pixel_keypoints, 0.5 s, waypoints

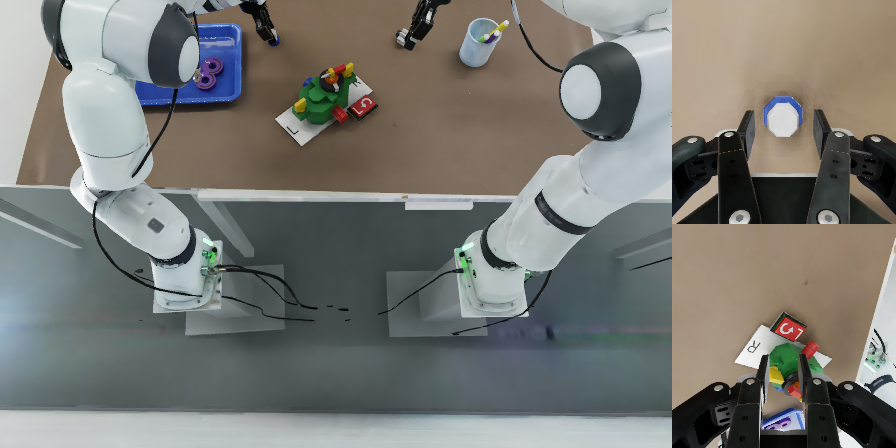R 177 -438 995, -34 53 78, -14 79 -60, 29. L -188 -549 1193, 24 26 94, 17 94 -30, 50. Camera 1001, 1 -31 -95

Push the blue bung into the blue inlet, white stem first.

R599157500574219502573237498 L419171505438230506435205503
